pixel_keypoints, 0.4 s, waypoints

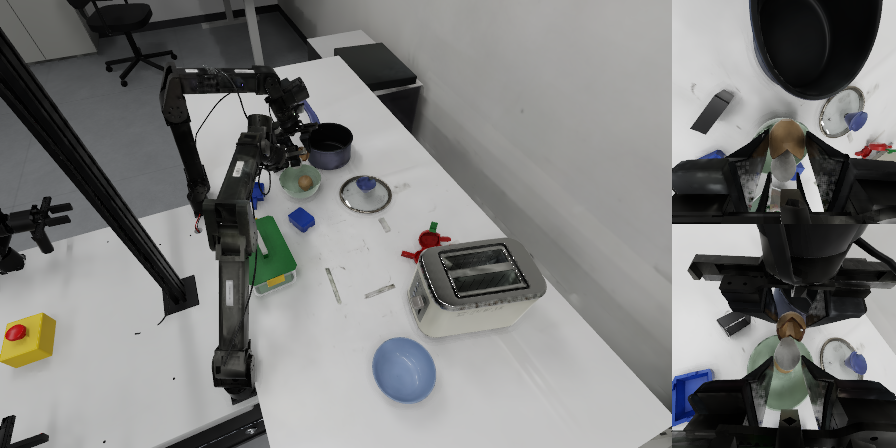R -133 -190 1033, 39 -1 92, 92 -11 -38, 34. L -111 -235 1078, 31 67 68, 92 -4 -38, 48. Camera 798, 0 -63 -78

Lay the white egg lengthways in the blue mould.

R434398482453409477459407490 L450343499468393505462394489
